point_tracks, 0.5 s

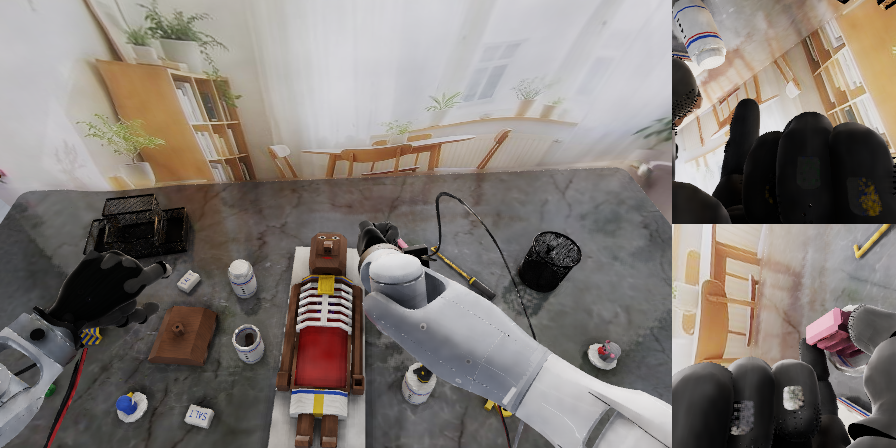R 127 48 795, 63 18 76, 50 64 -57, 27, tips -14 -132 216, -2 -160 199, -6 -114 116, 1 -118 100, 4 -112 83. L -287 105 629, 39 33 86, 15 -94 30, 35, tips -19 146 197, -9 182 189, -14 134 98, -5 130 90, 3 129 80. Camera 714, 0 -66 -75
0: (364.9, 238.8, 0.704)
1: (392.3, 240.0, 0.808)
2: (406.3, 255.9, 0.781)
3: (-0.014, -0.132, 0.216)
4: (-0.002, -0.160, 0.199)
5: (-0.006, -0.114, 0.116)
6: (0.001, -0.118, 0.100)
7: (0.004, -0.112, 0.083)
10: (85.4, 273.0, 0.525)
11: (160.6, 273.3, 0.637)
12: (150.5, 307.6, 0.620)
13: (-0.019, 0.146, 0.197)
14: (-0.009, 0.182, 0.189)
15: (-0.014, 0.134, 0.098)
16: (-0.005, 0.130, 0.090)
17: (0.003, 0.129, 0.080)

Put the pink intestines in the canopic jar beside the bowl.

0: (364.4, 240.3, 0.705)
1: (389.9, 239.3, 0.813)
2: (407.4, 258.9, 0.780)
10: (85.5, 272.9, 0.526)
11: (160.8, 273.0, 0.637)
12: (150.4, 308.1, 0.620)
13: (-0.019, 0.146, 0.196)
14: (-0.009, 0.181, 0.189)
15: (-0.013, 0.134, 0.098)
